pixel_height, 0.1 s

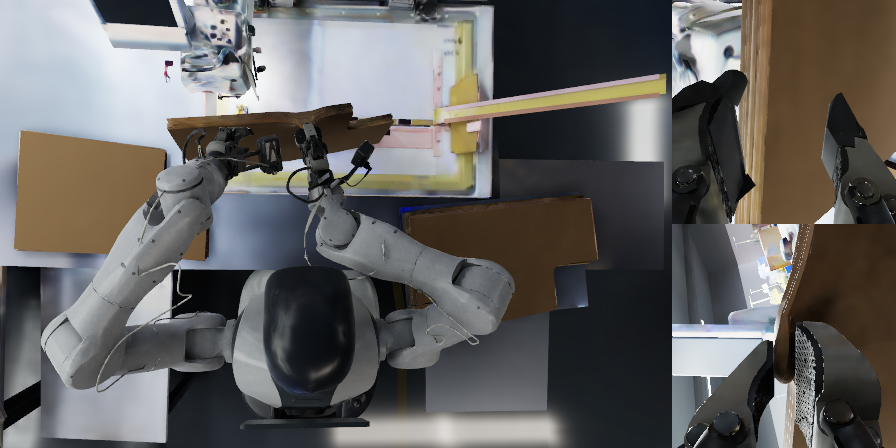R -18 1053 211, -23 22 95, -9 96 -25, 9. L -154 996 171, 25 80 54, 10 54 -84, 32. Camera 1421, 4 100 0, 100 -4 0

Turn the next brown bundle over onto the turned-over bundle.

R308127370501501500491 L241141424500500500501
